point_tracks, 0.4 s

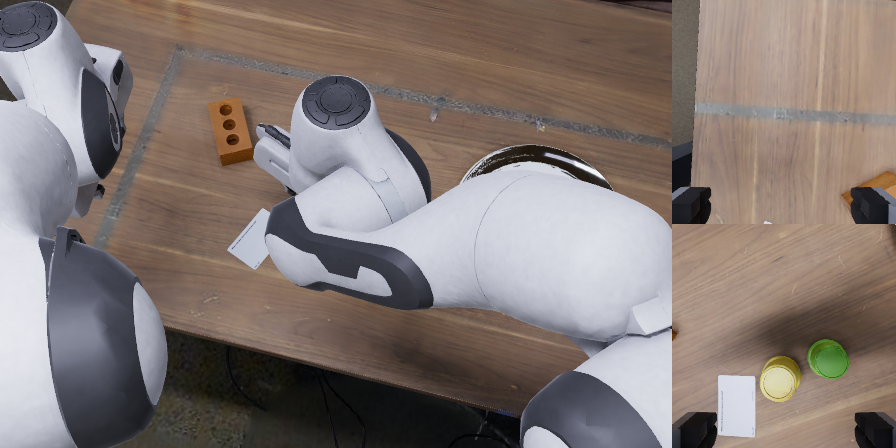R -22 -24 1001, -8 35 93, 80 58 -15, 78. L -298 -84 964, 0 37 93, 20 -91 36, 77. Camera 1042, 0 -40 -92
0: (325.6, 169.5, 0.889)
1: (291.2, 186.0, 1.008)
2: (349.2, 227.3, 0.994)
10: (76.5, 112.3, 0.852)
11: (118.0, 127.1, 0.981)
12: (94.7, 192.6, 0.946)

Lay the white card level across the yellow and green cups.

0: (284.6, 172.5, 0.914)
1: (258.3, 190.8, 1.034)
2: (314.4, 230.6, 1.016)
10: (24.0, 103.1, 0.847)
11: (73.8, 122.1, 0.976)
12: (45.4, 187.2, 0.938)
